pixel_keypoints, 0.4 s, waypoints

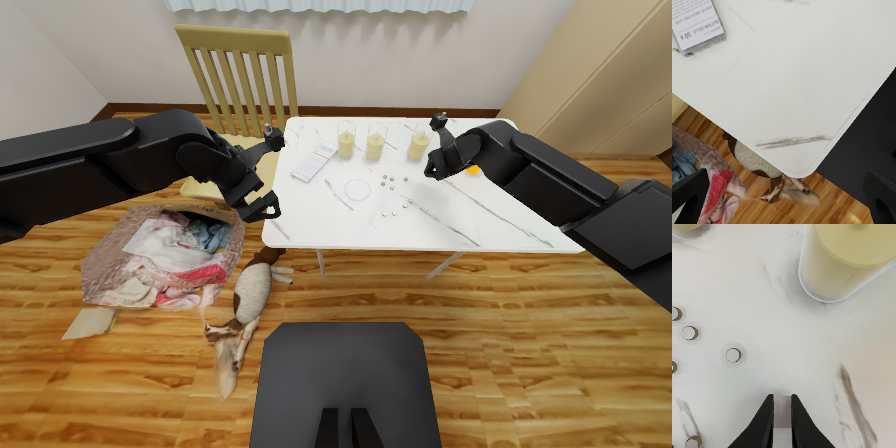R 249 -138 567, -20 11 97, 91 -36 22, 10. L -146 -56 434, 28 30 91, 57 71 -41, 99. Base. Camera 468, 0 -50 -87

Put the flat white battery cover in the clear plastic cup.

R628389487589421492596417488 L383410500443492497416431503 B500500500
